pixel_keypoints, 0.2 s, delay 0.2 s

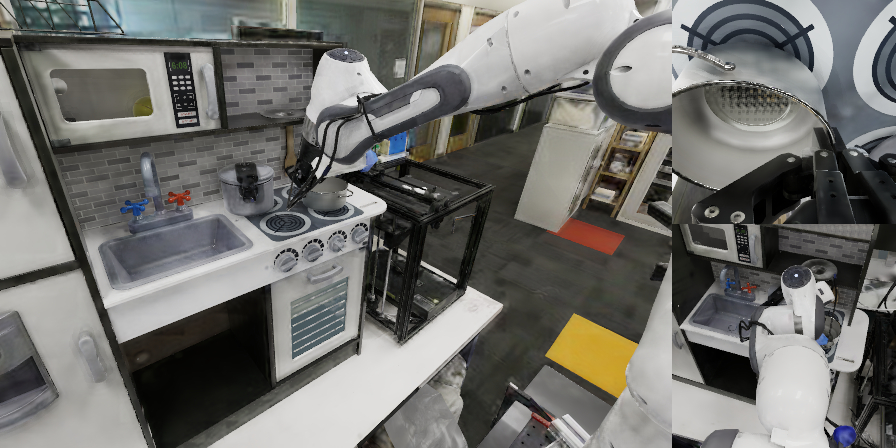R -76 -81 858, -27 63 73, -82 24 -51, 4. Camera 909, 4 -88 -48

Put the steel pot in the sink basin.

R483377464474436466468438470
